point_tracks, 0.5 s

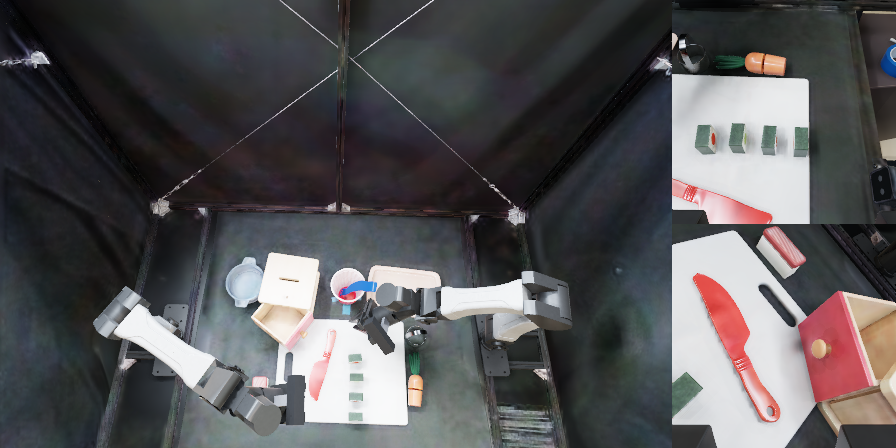R 51 268 1145, -78 48 41, -58 -80 -15, 20. L -84 420 975, 75 29 60, 1 90 -45, 30. Camera 1246, 1 -44 -90
0: (391.2, 304.7, 1.096)
1: (358.8, 328.0, 1.148)
2: (350.4, 316.7, 1.142)
10: (255.3, 403.4, 0.903)
11: (299.6, 416.8, 0.964)
12: (300.1, 393.4, 0.986)

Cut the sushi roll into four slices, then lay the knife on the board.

0: (391.9, 304.5, 1.081)
1: (358.4, 327.3, 1.133)
2: (350.2, 315.7, 1.127)
10: (255.2, 403.3, 0.903)
11: (299.5, 416.8, 0.964)
12: (300.1, 393.3, 0.986)
